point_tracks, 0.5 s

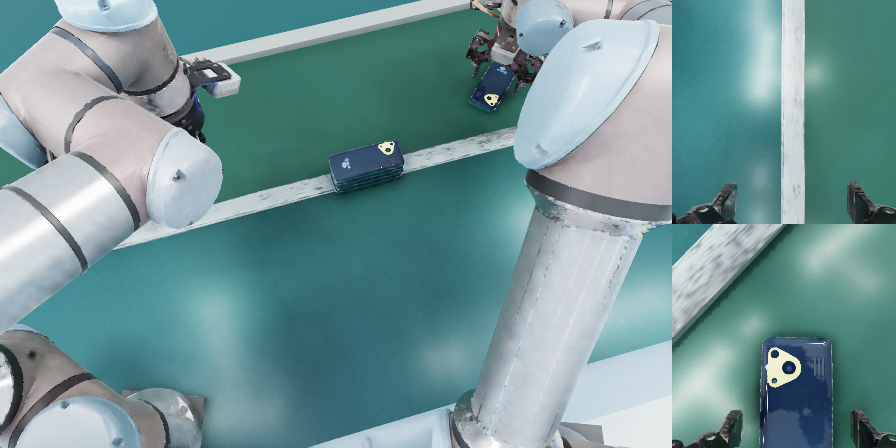R 340 -303 936, 4 39 92, -85 -47 23, 85. L -204 -88 677, 3 39 92, -26 -89 38, 87. Camera 765, -3 -38 -92
0: (513.7, 38.8, 0.825)
1: (518.3, 92.1, 0.923)
2: (472.2, 72.8, 0.948)
10: (175.8, 120.1, 0.566)
11: (199.4, 138.8, 0.697)
12: (209.6, 196.9, 0.656)

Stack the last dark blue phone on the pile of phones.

0: (513.9, 37.9, 0.824)
1: (508.4, 87.1, 0.928)
2: (482.1, 76.1, 0.942)
10: (175.8, 120.2, 0.566)
11: (199.4, 139.1, 0.697)
12: (209.6, 196.9, 0.656)
